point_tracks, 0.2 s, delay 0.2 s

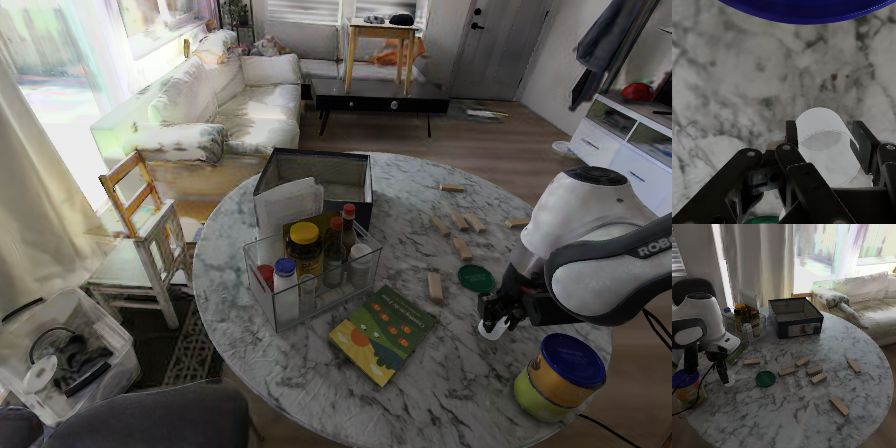R 322 200 645, -6 78 63, -99 4 -14, 44. Camera 578, 7 -78 -62
0: (524.7, 284.8, 0.569)
1: (513.9, 323.6, 0.649)
2: (483.9, 326.1, 0.640)

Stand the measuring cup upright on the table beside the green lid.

0: (522.8, 285.6, 0.573)
1: (504.8, 324.6, 0.651)
2: (490.2, 325.9, 0.646)
